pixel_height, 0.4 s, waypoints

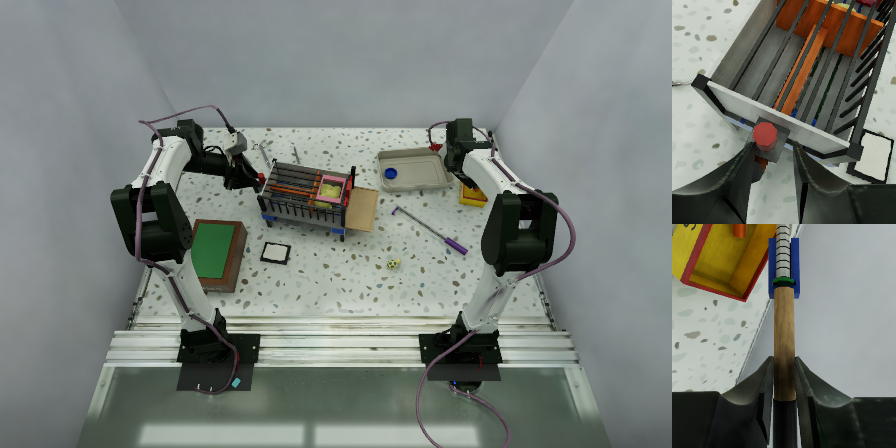R 432 720 543, 63 70 34, 57 -71 41, 16. L -220 700 535, 89 43 17, 21 -6 -97, 29. Camera 860, 0 87 49, 100 0 0

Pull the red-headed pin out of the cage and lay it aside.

R485180141500480471484 L260177160507500501499
